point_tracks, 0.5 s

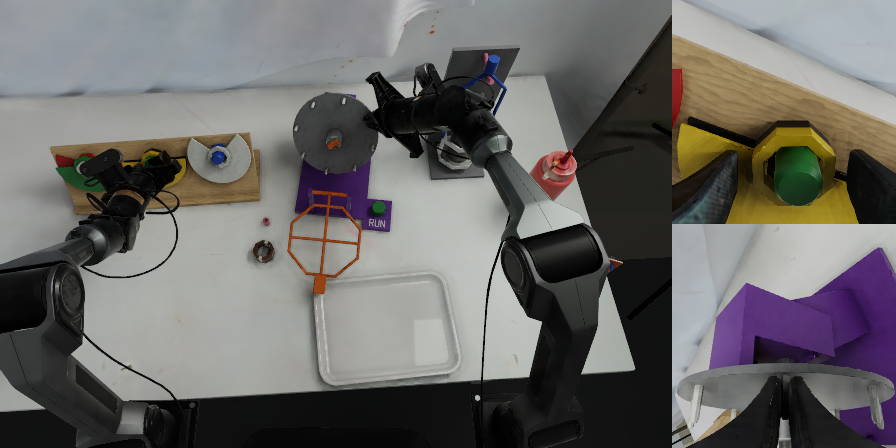R 67 -195 843, -53 -13 84, 53 72 45, 5. L -362 -117 892, -4 -60 80, 90 -37 -23, 57. Camera 871, -1 -42 -91
0: (416.1, 114.6, 0.742)
1: (369.0, 113.3, 0.837)
2: (375.6, 124.5, 0.848)
10: (131.7, 197.9, 0.796)
11: (167.4, 156.3, 0.884)
12: (135.4, 172.1, 0.901)

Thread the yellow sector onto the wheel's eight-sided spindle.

0: (417.7, 114.2, 0.743)
1: (371.3, 113.9, 0.839)
2: (376.5, 122.9, 0.848)
10: (132.3, 197.8, 0.796)
11: (161.9, 159.0, 0.887)
12: (141.4, 169.2, 0.898)
